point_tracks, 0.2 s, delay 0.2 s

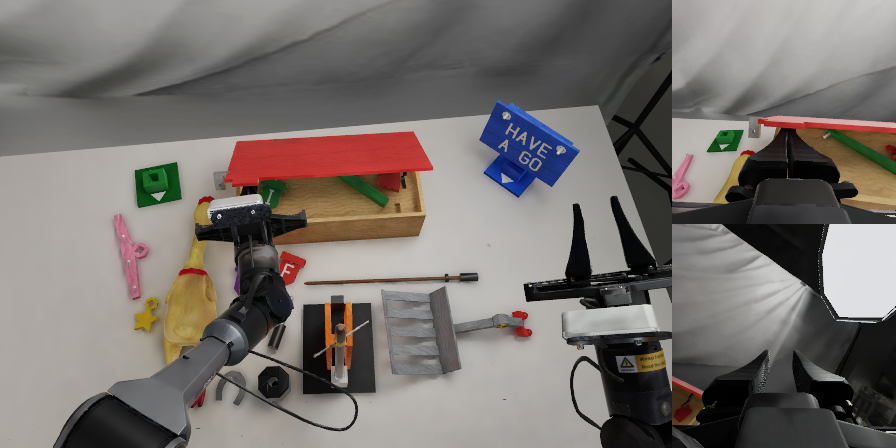R 262 -11 521, -16 -98 11, 87 -19 -46, 27. L -137 -52 821, -16 -77 62, 99 -13 9, 0. Camera 899, 0 -43 -90
0: (623.5, 333.1, 0.508)
1: (572.0, 217.6, 0.531)
2: (623.5, 208.2, 0.510)
10: (253.9, 251.7, 0.747)
11: (255.5, 190.1, 0.822)
12: (242.9, 191.7, 0.820)

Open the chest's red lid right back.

0: (623.6, 333.1, 0.508)
1: (571.3, 217.8, 0.532)
2: (624.4, 208.0, 0.510)
10: (248.6, 205.6, 0.729)
11: (248.6, 139.8, 0.791)
12: (235.5, 141.6, 0.790)
